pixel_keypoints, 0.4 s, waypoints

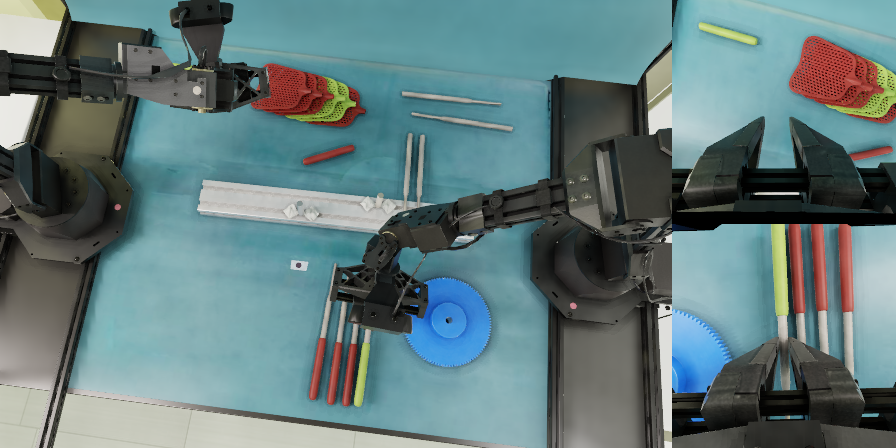R 57 168 851, -14 76 63, -98 -19 1, 8. L -182 -228 846, -5 -27 96, 99 -12 2, 21. Camera 897, 1 -29 -96

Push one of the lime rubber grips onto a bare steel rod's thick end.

R545580519540655516529651517 L380260535388262530370274526
